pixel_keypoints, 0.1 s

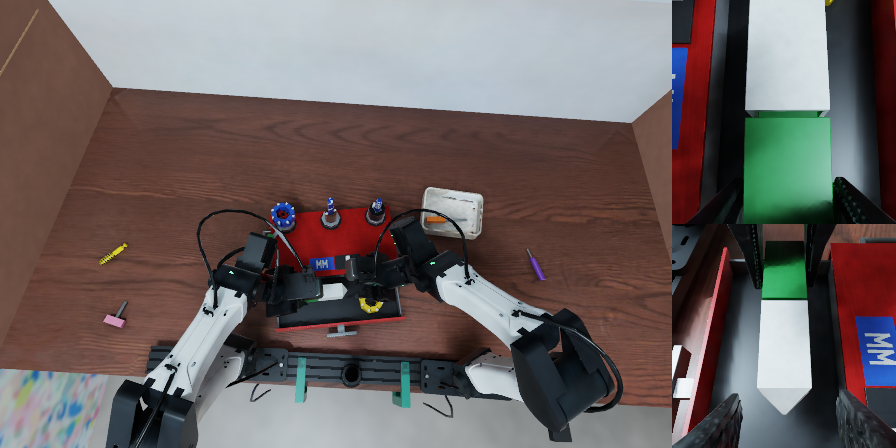R 34 137 829, -81 31 51, -11 -92 38, 44. L -77 162 850, 53 27 80, 12 91 -39, 30. Camera 931, 1 -38 -92

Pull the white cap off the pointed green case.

R563572500517611502513573498 L431594497467611505467598491
